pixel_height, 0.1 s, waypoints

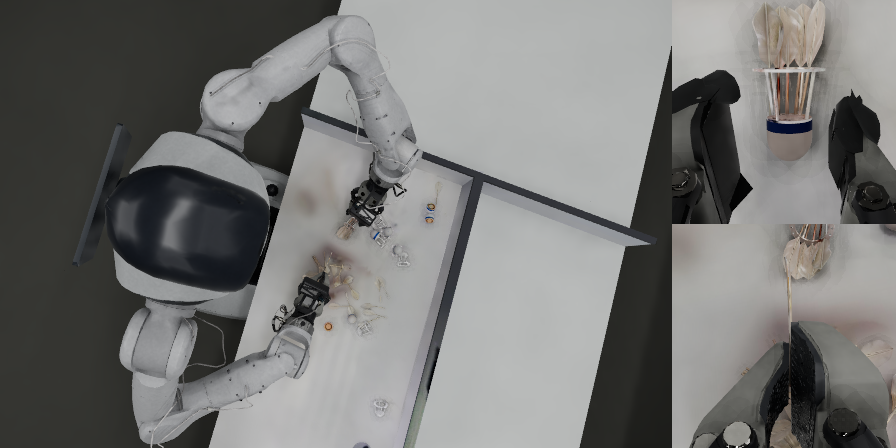R -43 1336 -8, 35 42 83, 90 11 -43, 0. L 53 1393 156, -42 69 -59, -82 0 57, 35. Camera 1462, 0 100 10, 100 0 0

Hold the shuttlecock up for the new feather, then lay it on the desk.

R323274126500500500500 L356217040507499495501
